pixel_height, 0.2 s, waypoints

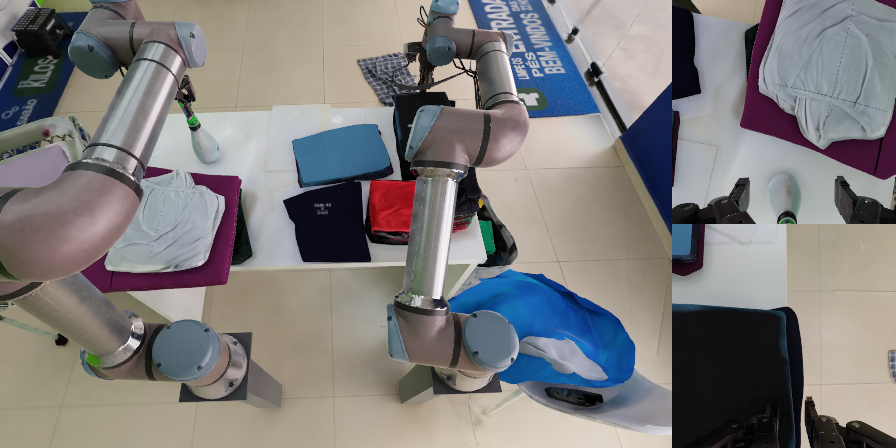R 284 917 1052, -1 100 9, -2 -9 100, 25. L -420 697 708, 0 100 -1, -98 0 -21, 74. Camera 1011, -1 87 49, 100 1 0

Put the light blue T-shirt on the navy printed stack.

R422086095501500500501 L174115314500500500501
